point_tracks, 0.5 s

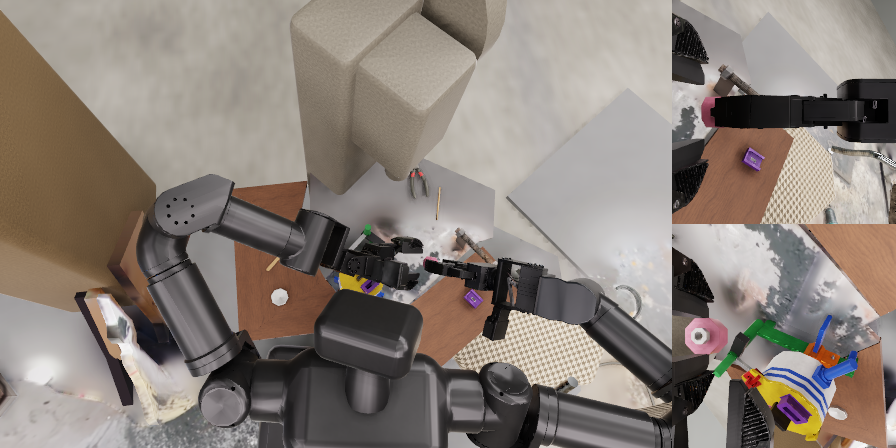R 242 99 1115, -61 -12 78, -78 -6 -62, 31. L 196 94 1096, 78 7 62, -13 99 6, 47. Camera 1302, 1 -32 -95
0: (477.3, 274.6, 1.021)
1: (442.1, 264.7, 1.131)
2: (428.4, 264.6, 1.099)
10: (381.9, 262.5, 1.022)
11: (416.0, 277.1, 1.098)
12: (419.9, 249.3, 1.094)

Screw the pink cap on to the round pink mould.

0: (455.2, 262.7, 1.014)
1: (419.0, 262.4, 1.117)
2: (413.7, 265.8, 1.106)
10: (339.8, 260.8, 1.025)
11: (378.1, 277.8, 1.096)
12: (380.1, 249.4, 1.100)
